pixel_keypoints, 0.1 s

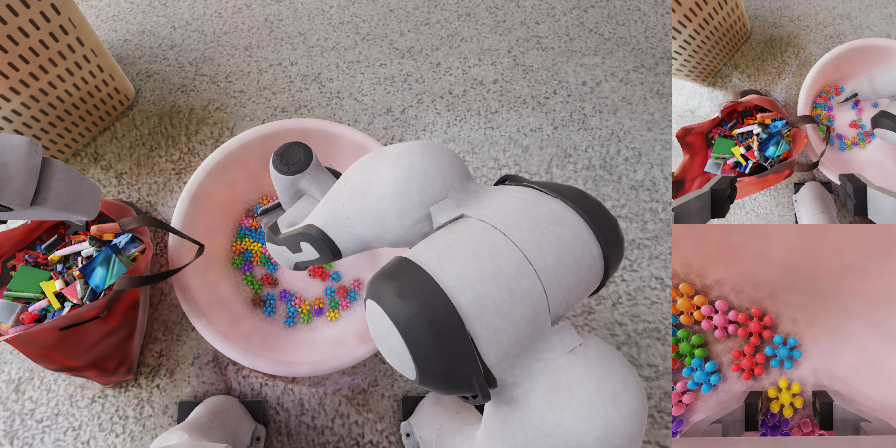R -72 -23 895, 0 30 95, 89 -44 14, 37. L -354 -10 449, -2 28 96, 100 0 2, 77. Camera 871, 0 -27 -96

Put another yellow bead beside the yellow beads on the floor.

R463458500456494501480475501 L120426500
